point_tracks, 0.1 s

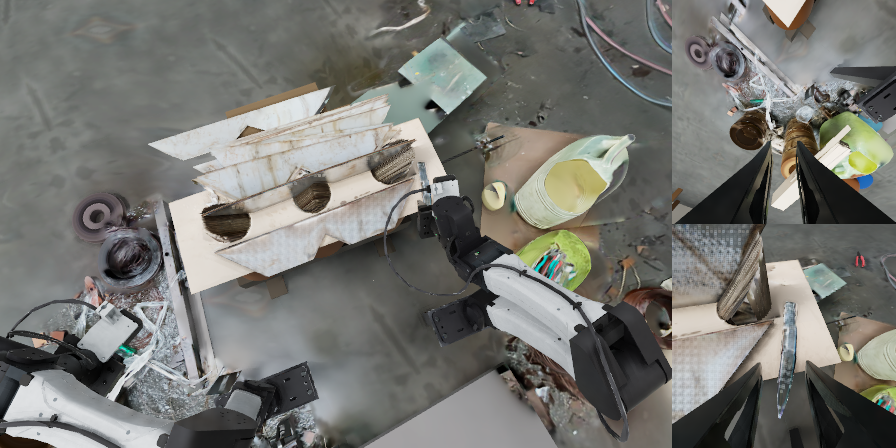R 218 -49 893, -12 -53 84, 98 -19 3, 46. L -398 241 675, -9 21 97, 87 50 -3, 27. Camera 892, 0 -26 -96
0: (449.1, 230.9, 0.792)
1: (416.0, 205.5, 0.892)
2: (443.7, 200.3, 0.894)
10: (70.2, 372.5, 0.558)
11: (121.3, 368.1, 0.675)
12: (98.4, 354.4, 0.676)

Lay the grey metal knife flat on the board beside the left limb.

0: (447.9, 230.7, 0.793)
1: (417.0, 202.9, 0.892)
2: (445.1, 199.6, 0.893)
10: (62.5, 376.4, 0.550)
11: (112.9, 369.5, 0.668)
12: (88.9, 355.4, 0.666)
